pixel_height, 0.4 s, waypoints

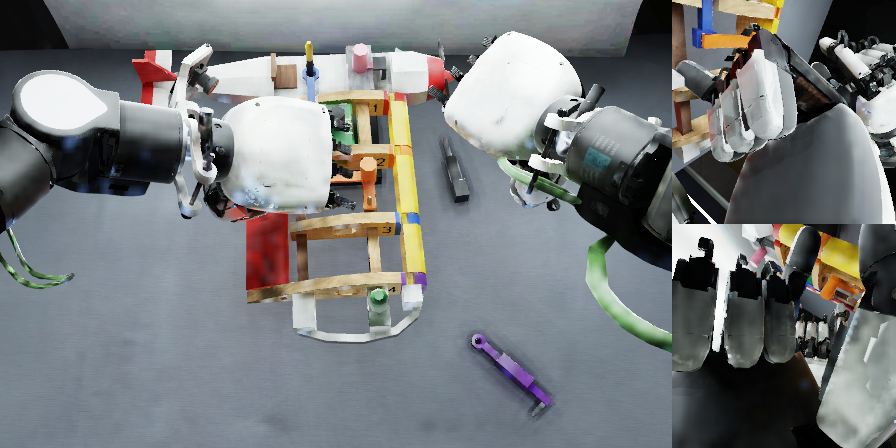R 154 581 346, -21 98 -4, 56 9 -82, 31, tips 38 100 70, 40 44 76, 25 72 4, 40 72 -9, 54 69 -26. L -54 626 328, 5 97 -24, 100 -3 6, 13, tips 31 -88 67, 31 -50 67, 17 -69 6, 31 -69 -8, 46 -70 -20. Camera 745, 0 90 44, 100 0 0

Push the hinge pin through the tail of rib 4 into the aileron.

R530174138529447488497t500501500i500499500 L279201118500500500487i500500500
